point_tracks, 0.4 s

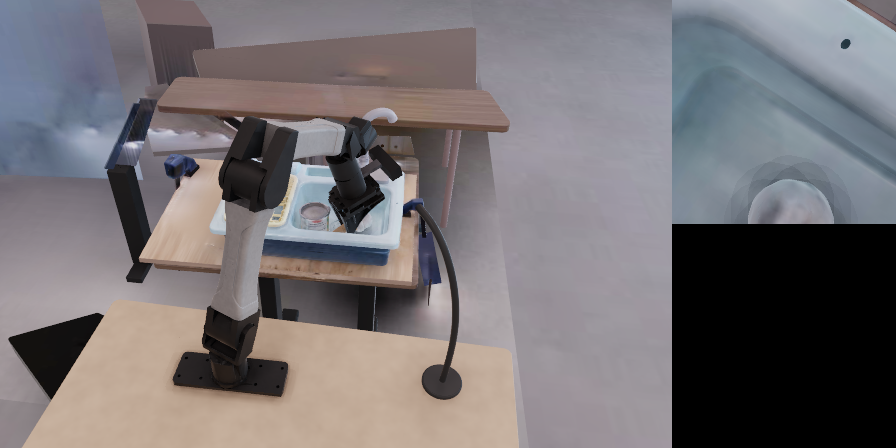R 23 7 1297, 28 63 72, 45 58 -68, 24. Camera 864, 0 -78 -63
0: (330.8, 190.3, 1.210)
1: (341.9, 221.4, 1.312)
2: (351.1, 233.3, 1.282)

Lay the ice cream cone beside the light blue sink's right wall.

0: (333.0, 184.8, 1.199)
1: (346.5, 219.4, 1.294)
2: (351.4, 224.4, 1.281)
